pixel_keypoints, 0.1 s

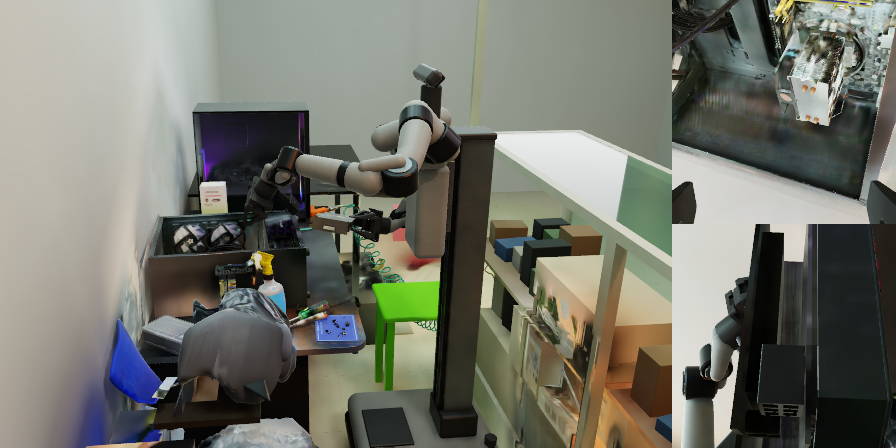R 51 -3 2017, -84 -7 -54, -16 98 12, 36. L -241 -29 1764, -52 64 57, 0 66 -75, 69. Camera 863, 0 -94 -34

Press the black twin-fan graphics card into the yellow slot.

R542495483512476487511485483 L458453499429503504435465502
